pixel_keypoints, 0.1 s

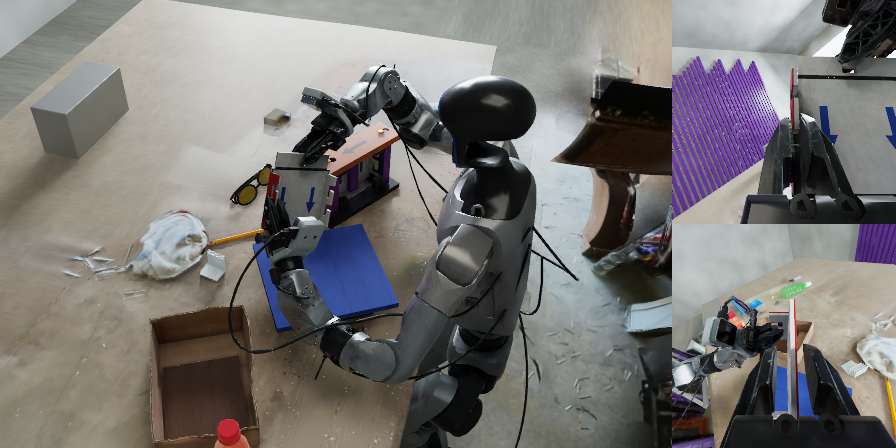R -64 -113 1248, -68 66 -33, -63 -30 72, 21. L -110 -38 1223, -27 -92 29, 76 -2 65, 5. Camera 1047, 0 -75 -66

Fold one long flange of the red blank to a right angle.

R507343499466410501455403498 L454564500441467499432467501
